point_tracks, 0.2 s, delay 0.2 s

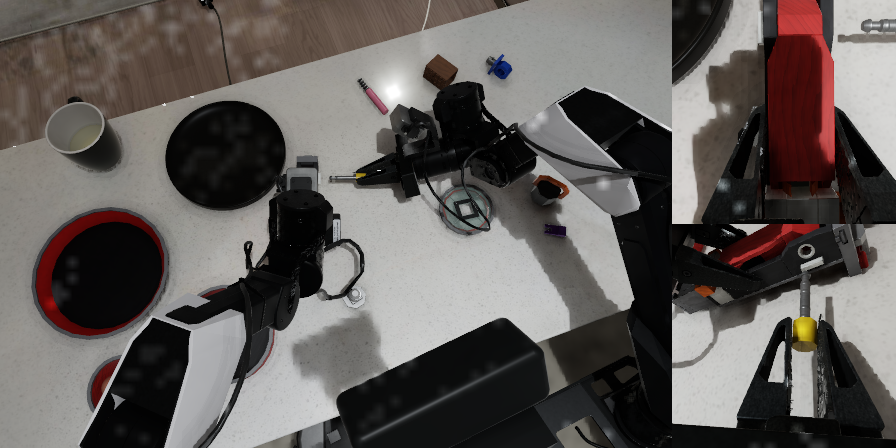R 47 -76 747, -94 24 25, -1 -73 68, 14. L -46 -22 738, -1 -45 89, 100 0 1, 34. Camera 718, 0 -32 -95
0: (438.7, 156.9, 0.717)
1: (365.6, 184.2, 0.735)
2: (364.5, 170.4, 0.758)
10: (303.2, 247.2, 0.631)
11: (324.2, 210.0, 0.739)
12: (290.6, 210.1, 0.738)

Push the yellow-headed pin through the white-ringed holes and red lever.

0: (430.6, 155.5, 0.716)
1: (357.3, 179.9, 0.738)
2: (356.8, 171.6, 0.752)
10: (303.2, 248.2, 0.632)
11: (313.3, 211.4, 0.740)
12: (300.9, 211.4, 0.740)
